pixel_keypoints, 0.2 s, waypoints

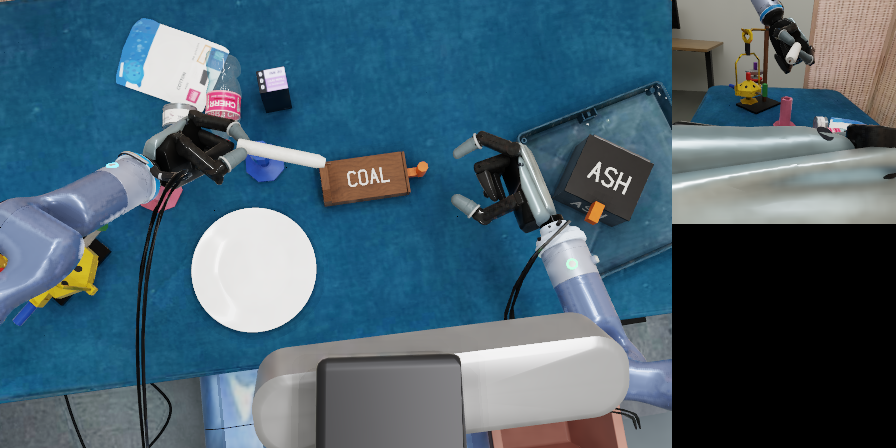R 170 -61 886, -99 -3 11, 4 -100 8, 48, tips -36 75 134, -33 144 133, -28 83 92, -42 84 79, -72 97 92. L -122 -100 858, 100 -7 -6, 1 -56 83, 16, tips 16 84 122, 13 124 123, 15 85 84, 29 85 71, 58 99 87. Camera 1121, 0 -16 -99

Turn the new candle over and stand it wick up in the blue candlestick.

R699428501609460487609390485t500501500l500500500 L334401511422380487419390502t500500500i500500500l500500500
